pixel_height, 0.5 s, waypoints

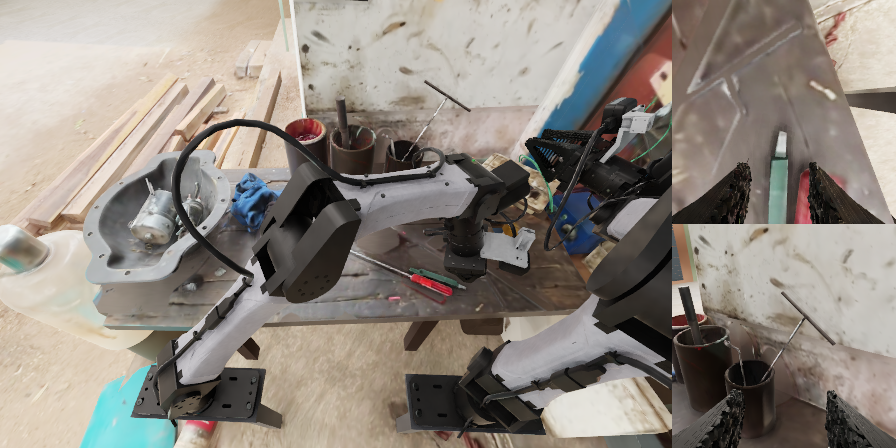R 354 304 422, -55 0 84, 84 2 55, 44. L 255 506 275, 34 93 -11, -36 2 -93, 32. Camera 575, -1 78 62, 100 2 0

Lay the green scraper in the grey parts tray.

R542139274501500499501 L464281040499503507500
